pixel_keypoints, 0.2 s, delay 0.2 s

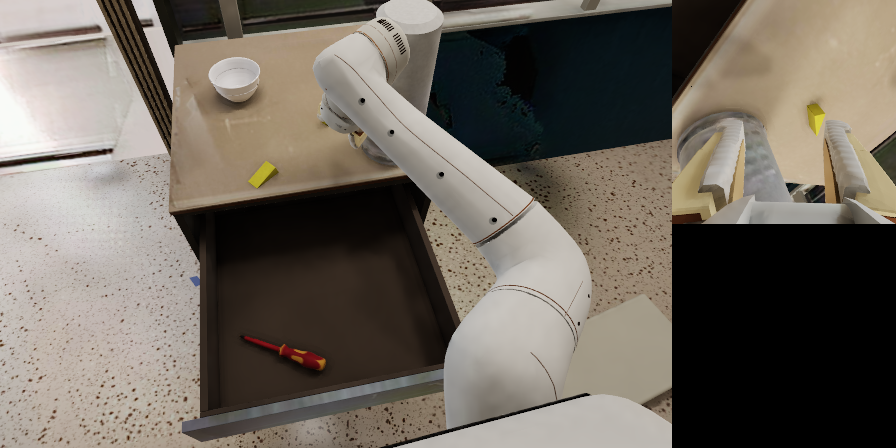R 7 -185 799, -14 10 99, -78 -63 -4, 71. Camera 669, 0 -57 -82

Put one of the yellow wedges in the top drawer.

R490310561508353552471326556
